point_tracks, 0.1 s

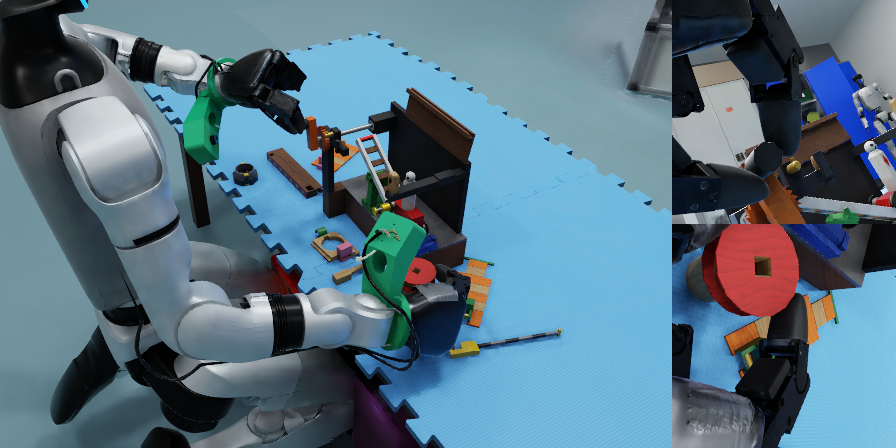R 107 63 869, -11 -32 94, 99 -7 9, 48, tips 3 57 128, 0 114 121, -42 46 51. L -54 -142 956, 75 55 37, -39 -9 92, 17, tips -4 -76 127, -5 -100 122, -46 -48 60. Camera 655, 0 -79 -62
0: (440.4, 311.9, 0.756)
1: (391.6, 273.5, 0.866)
2: (442.5, 269.7, 0.872)
3: (0.003, 0.057, 0.128)
4: (0.000, 0.114, 0.121)
5: (-0.042, 0.046, 0.051)
10: (232.4, 73.2, 0.912)
11: (294.8, 126.7, 0.973)
12: (303.4, 125.5, 0.939)
13: (-0.004, -0.076, 0.127)
14: (-0.005, -0.100, 0.122)
15: (-0.046, -0.048, 0.060)

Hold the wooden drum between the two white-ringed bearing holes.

0: (440.3, 311.8, 0.756)
1: (409.6, 272.1, 0.868)
2: (424.5, 271.0, 0.870)
10: (232.4, 73.3, 0.912)
11: (294.1, 126.8, 0.976)
12: (304.2, 125.3, 0.936)
13: (-0.004, -0.077, 0.127)
